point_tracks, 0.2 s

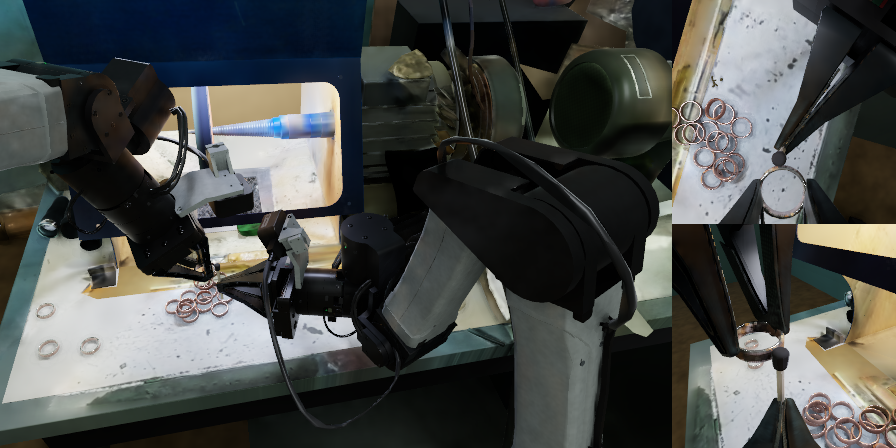R -131 76 581, -99 -5 11, 12 -58 80, 2. L -158 47 547, 31 58 75, 50 57 -65, 22. Camera 564, 7 -73 -68
0: (325.8, 292.3, 0.568)
1: (226.4, 292.3, 0.572)
2: (231.8, 280.0, 0.590)
10: (133.7, 200.7, 0.456)
11: (205.5, 276.4, 0.533)
12: (194.0, 253.4, 0.561)

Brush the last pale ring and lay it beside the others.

0: (326.7, 290.9, 0.567)
1: (227.5, 290.0, 0.573)
2: (232.4, 278.8, 0.589)
10: (139.8, 204.0, 0.457)
11: (213.0, 273.0, 0.537)
12: (207.9, 262.3, 0.551)
